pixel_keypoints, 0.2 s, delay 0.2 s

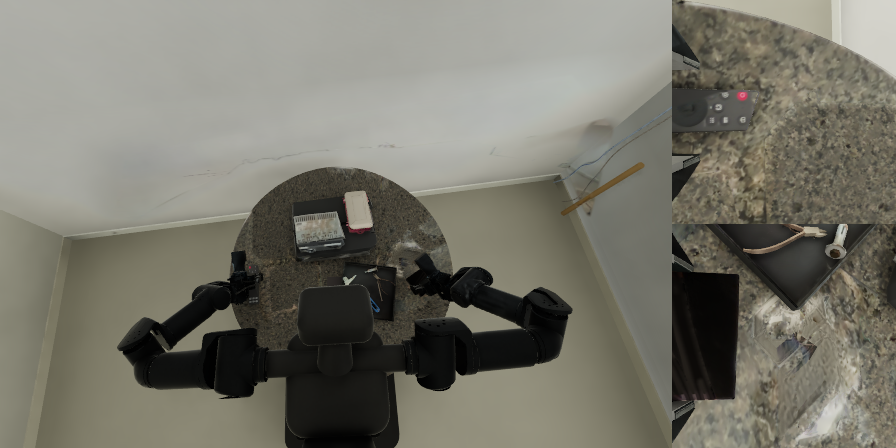R 343 232 1321, -20 8 98, 81 -55 21, 86. L -350 219 1352, -3 -4 100, 99 -10 2, 64. Camera 1385, -2 -37 -93

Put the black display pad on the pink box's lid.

R594579495570585497589566494 L409588500425577500408580500
